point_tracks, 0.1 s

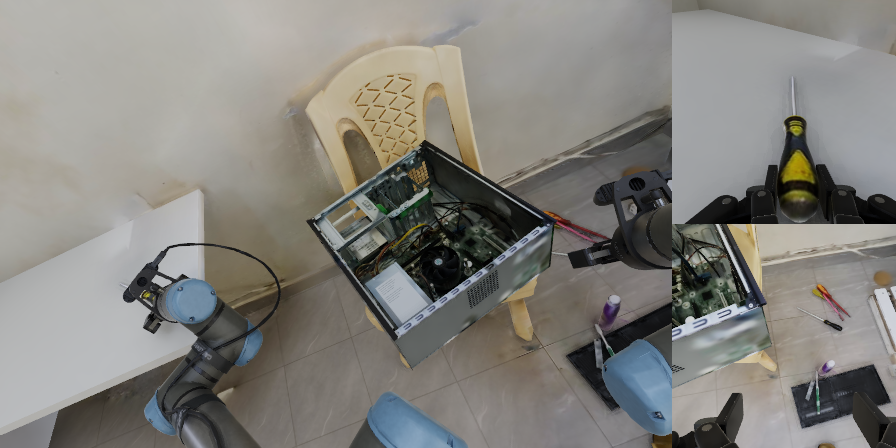R 470 46 648, 27 15 95, 93 -30 -22, 88. L -413 186 889, -56 16 81, 43 -78 45, 34. Camera 1349, -35 -61 -71
0: (642.8, 243.6, 0.534)
1: (574.4, 259.3, 0.660)
2: (642.1, 241.8, 0.637)
10: (172.2, 302.9, 0.792)
11: (168.8, 292.8, 0.901)
12: (154.3, 312.7, 0.877)

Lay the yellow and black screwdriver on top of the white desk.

10: (172.5, 303.9, 0.794)
11: (164.6, 299.9, 0.896)
12: (159.3, 307.3, 0.887)
